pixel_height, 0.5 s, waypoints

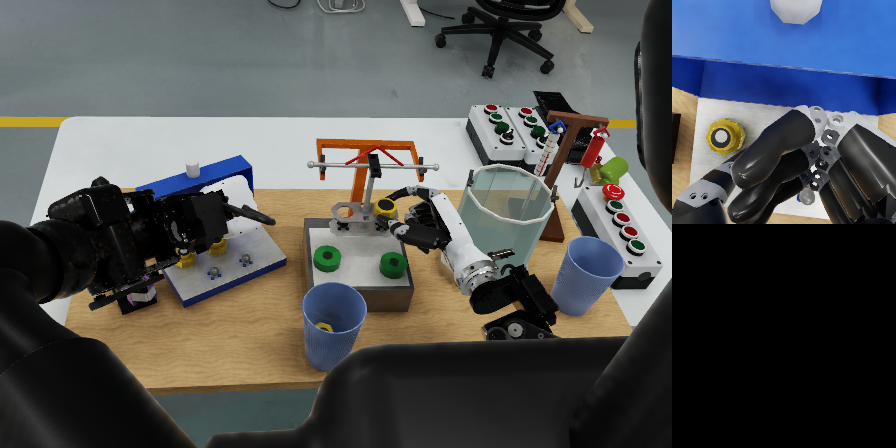R 128 578 626, -93 -20 31, 34 -8 94, 30, tips -47 126 179, -51 179 196, -54 128 145, -73 134 134, -93 140 125. L -106 673 637, -23 95 23, 76 3 65, 47, tips 34 102 190, 36 183 201, 41 122 149, 63 127 142, 84 130 134. Camera 742, 7 70 71, 99 -10 0

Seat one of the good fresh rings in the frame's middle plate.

R384209164500500500470t500500500 L217243054500500500491t500500500i500496500m500500500
